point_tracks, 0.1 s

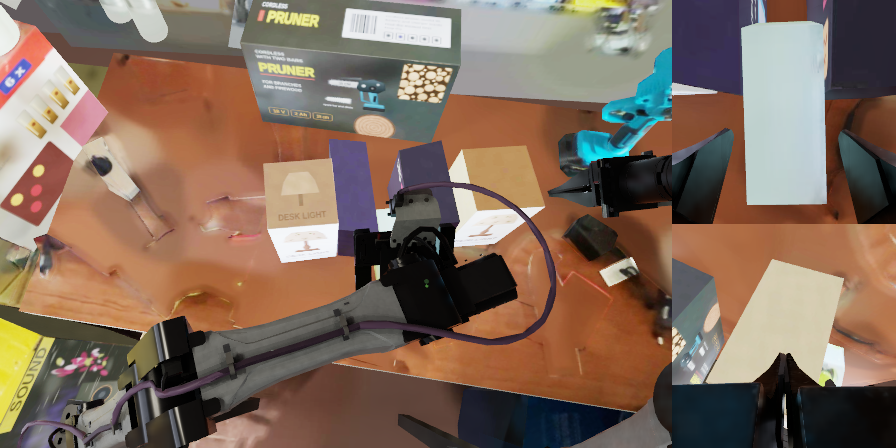R 348 -50 610, -24 3 97, 9 100 -1, 0. L 93 55 630, -7 -44 90, 100 -7 4, 87. Camera 708, 0 -37 -93
0: (637.3, 181.4, 0.494)
1: (560.4, 185.5, 0.610)
2: (561.6, 198.3, 0.610)
10: (412.5, 305.3, 0.522)
11: (427.4, 256.0, 0.632)
12: (361.1, 260.9, 0.628)

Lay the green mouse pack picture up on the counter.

0: (638.6, 180.7, 0.492)
1: (561.1, 184.9, 0.609)
2: (562.4, 197.7, 0.609)
10: (412.8, 305.1, 0.520)
11: (427.3, 255.6, 0.629)
12: (360.8, 260.5, 0.624)
